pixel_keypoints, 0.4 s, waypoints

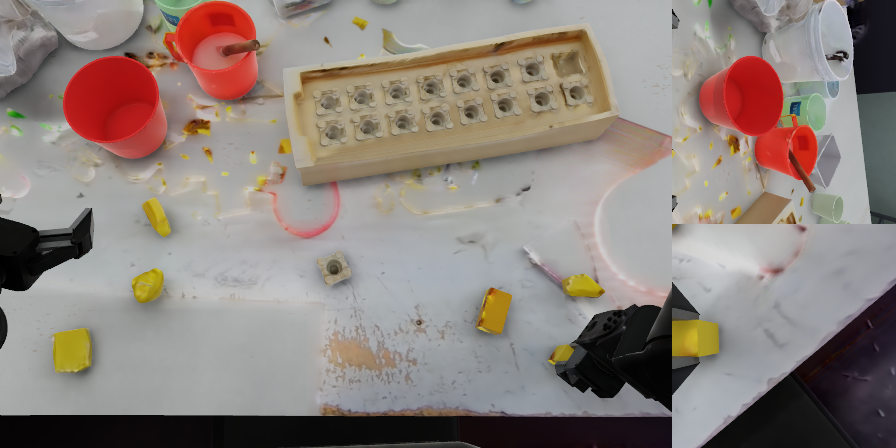R 324 186 793, 1 26 97, -64 74 -19, 26. L -335 -32 684, 19 -62 76, 97 25 -4, 107. Camera 857, -1 -26 -97

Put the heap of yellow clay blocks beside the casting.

R779695470746684474730718475
